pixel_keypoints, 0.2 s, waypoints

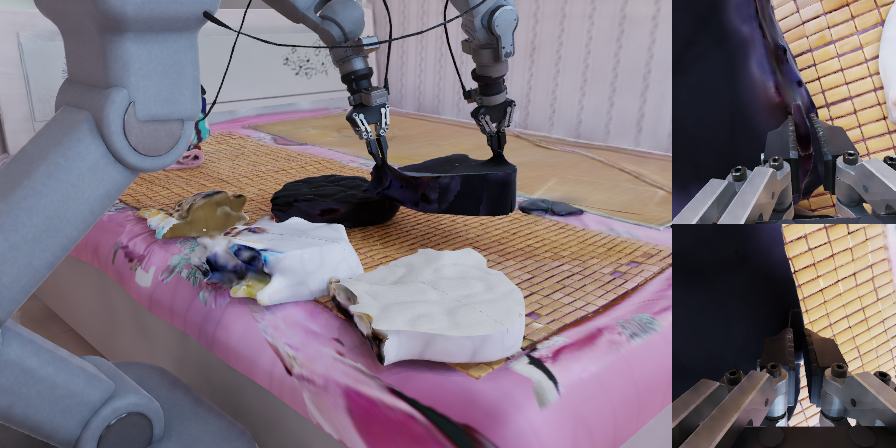R 344 -149 1406, 23 83 52, 90 -38 21, 10. L 95 -130 1371, 28 96 7, -88 28 -39, 10. Camera 497, 0 -95 -32

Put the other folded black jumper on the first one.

R632309519633386522641382520 L512314530523397530531394526
